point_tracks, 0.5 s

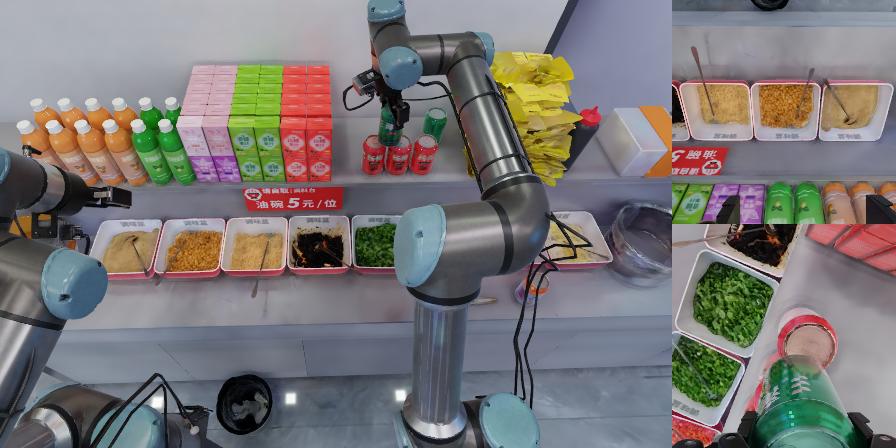R 148 -276 1065, 17 48 86, -40 -76 51, 66. L -444 -39 778, -3 9 100, -100 3 -3, 88. Camera 1170, 2 -57 -82
0: (390.4, 82.7, 0.962)
1: (400.6, 129.1, 1.043)
2: (385.1, 108.4, 1.087)
10: (64.0, 193.8, 0.659)
11: (75.3, 204.8, 0.776)
12: (132.4, 203.0, 0.780)

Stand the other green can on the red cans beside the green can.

0: (389.8, 80.8, 0.959)
1: (402.6, 130.2, 1.033)
2: (383.1, 104.6, 1.089)
